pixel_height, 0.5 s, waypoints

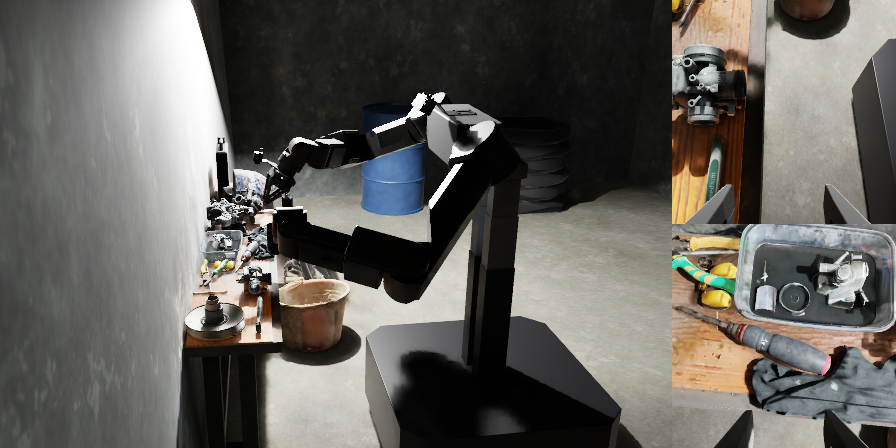R -198 616 1910, -56 82 -11, -20 0 98, 32. L -115 633 1550, -8 71 70, 99 0 11, 42. Base. Camera 796, 0 34 94, 100 0 0

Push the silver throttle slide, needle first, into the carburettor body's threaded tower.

R268198179500500500501 L289250163500500500499 B522504502
